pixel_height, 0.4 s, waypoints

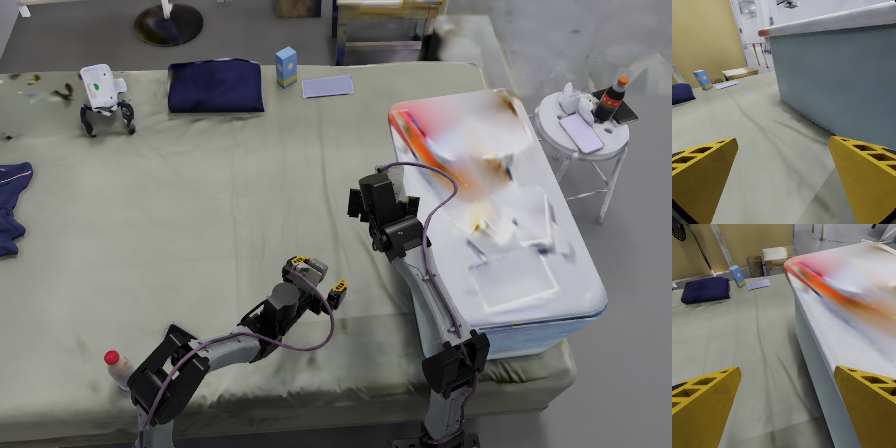R 144 993 731, 9 57 82, 99 1 -12, 93. L 16 1157 633, 55 19 82, 83 1 -56, 94. Camera 1354, 3 83 55, 100 -4 0

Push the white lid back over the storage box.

R398217407502503498501 L323273195500500500501
